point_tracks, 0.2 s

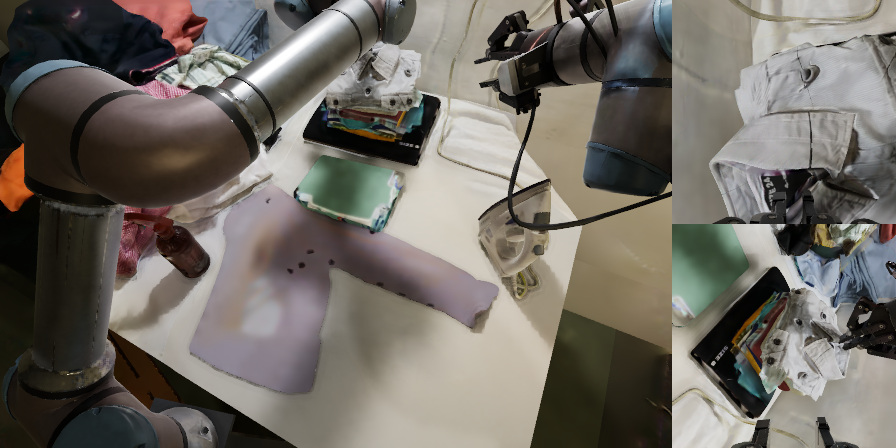R 248 -251 621, -25 -25 94, -34 -88 -33, 32. L 72 -411 866, 26 19 95, -41 91 -7, 12. Camera 764, -9 -51 -85
0: (543.7, 58.8, 0.509)
1: (490.7, 86.4, 0.629)
2: (484.1, 54.2, 0.612)
10: (356.6, 5.4, 0.753)
11: (364.6, 50.2, 0.865)
12: (370.3, 37.8, 0.867)

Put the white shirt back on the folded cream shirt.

0: (543.3, 58.9, 0.509)
1: (490.6, 86.6, 0.630)
2: (483.9, 54.2, 0.613)
10: (356.2, 6.7, 0.755)
11: (365.2, 49.0, 0.868)
12: (368.8, 41.2, 0.870)
